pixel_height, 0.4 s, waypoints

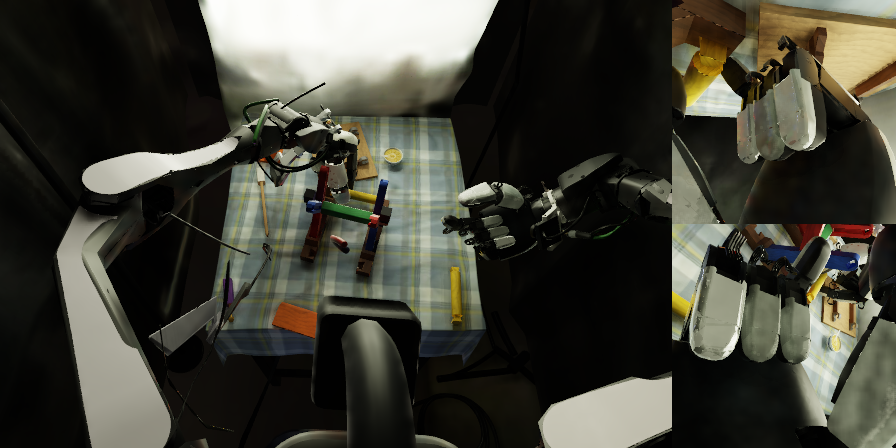R 196 579 361, -86 -24 44, 36 -91 21, 31, tips 44 101 68, 46 44 73, 24 75 6, 38 73 -9, 50 73 -26. L 27 732 499, 64 58 -50, 26 44 86, 29, tips 38 -100 72, 39 -44 74, 23 -73 11, 38 -73 -4, 48 -73 -18. Camera 755, 1 86 50, 100 -1 0

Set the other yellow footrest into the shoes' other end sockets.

R459229157456529498507i500500500 L347193023500500500507t500501500i500500500m500500500
